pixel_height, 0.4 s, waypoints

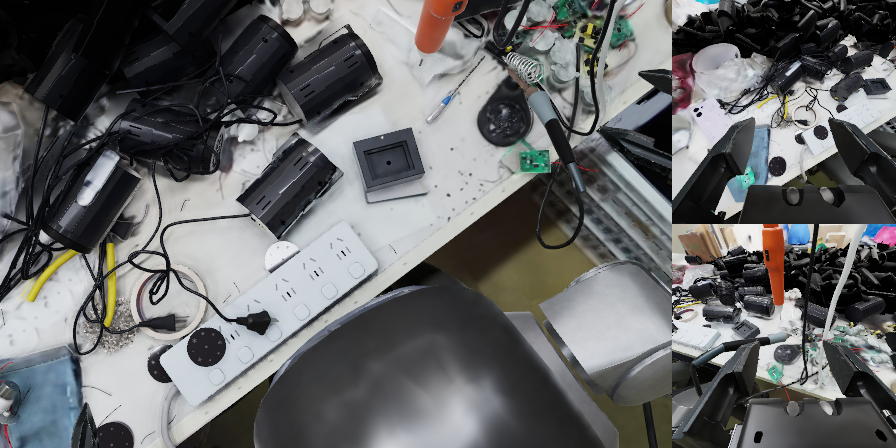R 300 579 217, -75 37 54, 60 3 80, 69. L -257 530 -88, -14 57 81, 98 -1 18, 80. Camera 761, 0 99 16, 100 0 0

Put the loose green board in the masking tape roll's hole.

R611139105499501493488
